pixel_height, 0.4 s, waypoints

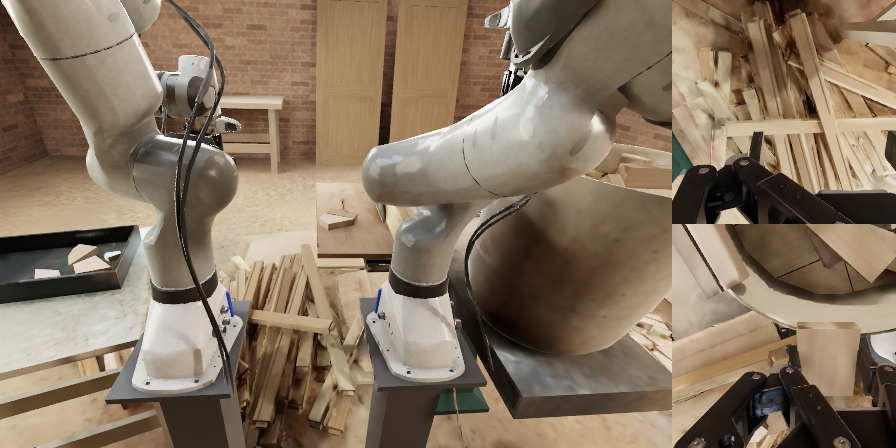R 375 123 759, 0 100 1, -31 1 -95, 42. L -332 375 888, 0 100 0, -96 0 30, 87. Camera 599, 2 46 89, 100 -4 0

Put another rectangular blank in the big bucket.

R551133459499496500460 L253196200500516500501
